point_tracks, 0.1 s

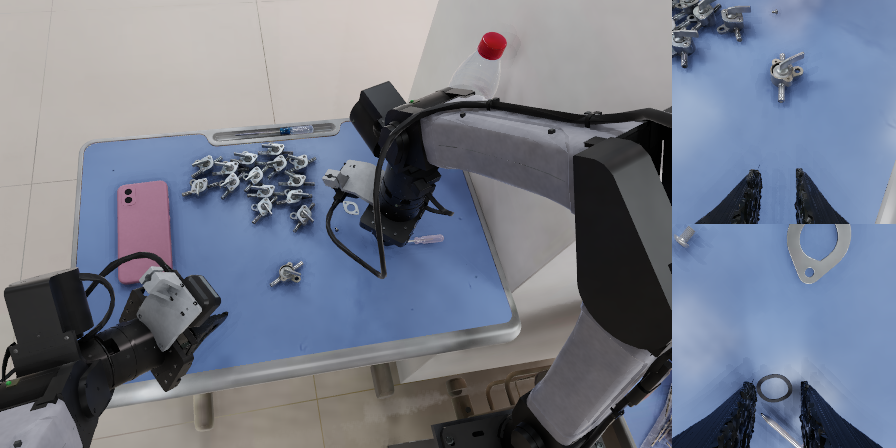R 77 13 698, -7 46 88, 49 -76 43, 25. L -150 109 581, 58 -20 79, 65 70 -30, 20. Camera 634, 9 -45 -89
0: (403.7, 190.2, 0.591)
1: (381.2, 244.9, 0.688)
2: (394.7, 221.5, 0.707)
10: (121.8, 353.9, 0.486)
11: (222.9, 325.5, 0.575)
12: (204.4, 300.9, 0.587)

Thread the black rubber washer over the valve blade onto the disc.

0: (401.9, 190.6, 0.593)
1: (379.8, 244.0, 0.690)
2: (391.9, 223.2, 0.708)
10: (122.1, 353.8, 0.486)
11: (223.1, 325.6, 0.575)
12: (204.6, 301.0, 0.587)
